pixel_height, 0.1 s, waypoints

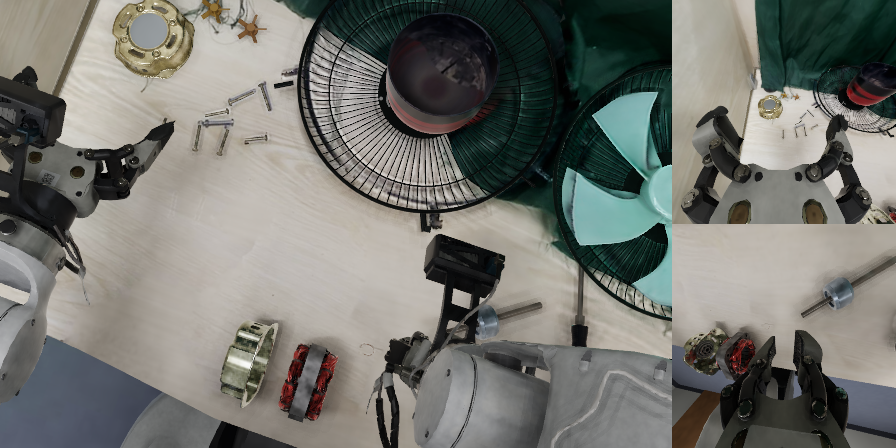R 90 857 2, -11 97 21, 94 16 -28, 24. L -214 721 232, 31 31 90, 94 0 -33, 120. Camera 926, 0 99 16, 100 0 0

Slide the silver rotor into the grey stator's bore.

R423347069497526492499 L105099205501500500500
